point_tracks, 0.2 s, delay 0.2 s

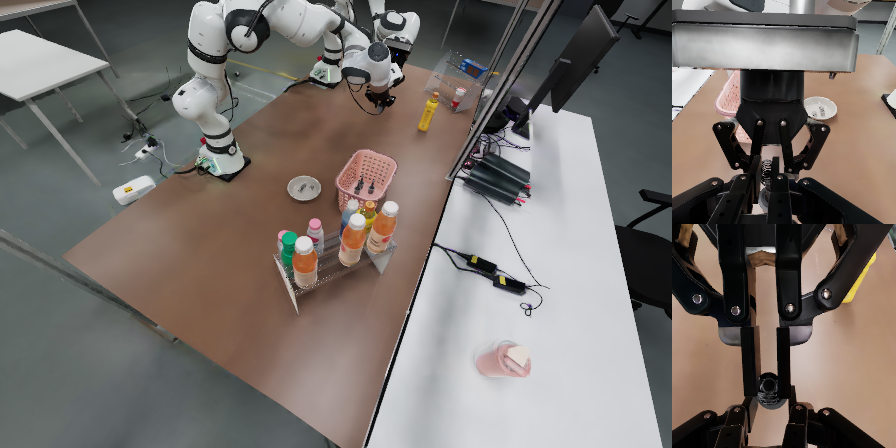R 208 -554 1188, 18 6 98, 91 36 -19, 32. L 219 -602 1140, -37 93 -2, -92 -36 16, 13. Camera 876, 7 -59 -81
0: (380.1, 91.2, 1.071)
1: (375.1, 104.5, 1.193)
2: (385.6, 107.5, 1.183)
10: (394.4, 66.0, 1.142)
11: (381.2, 89.4, 1.142)
12: (388.2, 91.4, 1.137)

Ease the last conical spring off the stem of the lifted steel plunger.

0: (378.4, 92.5, 1.078)
1: (376.6, 106.5, 1.198)
2: (380.7, 107.7, 1.194)
10: (394.4, 59.6, 1.127)
11: (382.3, 83.9, 1.127)
12: (386.6, 85.1, 1.123)
